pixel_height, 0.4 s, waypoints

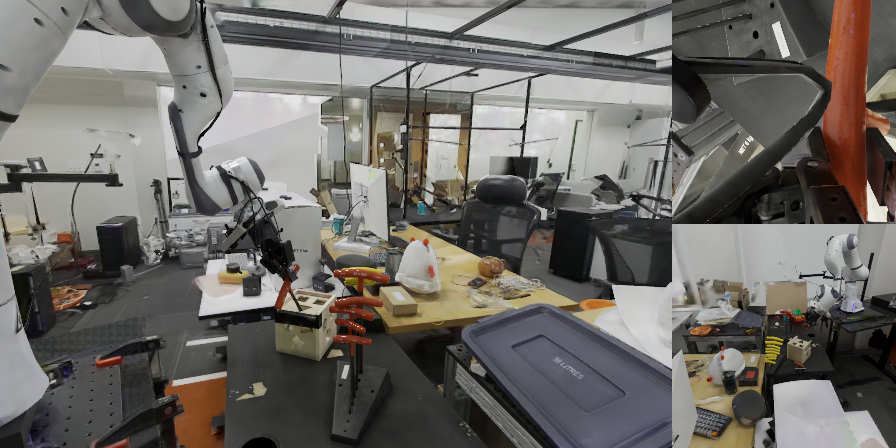R -121 313 808, 52 82 -24, -59 55 59, 21. Camera 562, 0 20 98, 100 0 0

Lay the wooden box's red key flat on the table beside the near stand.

R288230378471499510479
